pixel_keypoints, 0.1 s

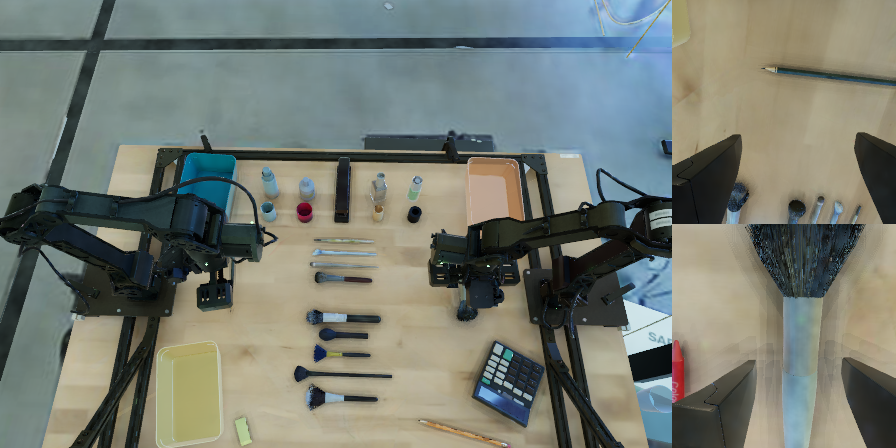R 292 130 1059, 1 41 91, -100 1 1, 45. L -224 95 924, 0 41 91, -15 -90 41, 60. Camera 1046, 0 -41 -91

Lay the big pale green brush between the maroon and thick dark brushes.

R641561506643587505611587506 L373538500387545499389598502
